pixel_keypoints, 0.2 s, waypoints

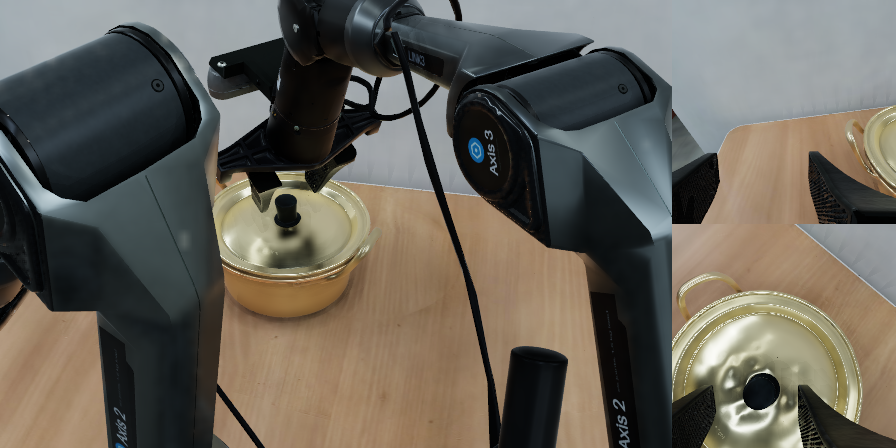R -48 -37 811, -19 53 82, 86 -32 40, 54. L -229 -38 748, 3 -34 94, 97 22 5, 60. Camera 590, 0 -79 -62

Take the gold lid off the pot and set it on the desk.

R473301481416443482488407485 L198505499293452500200423500
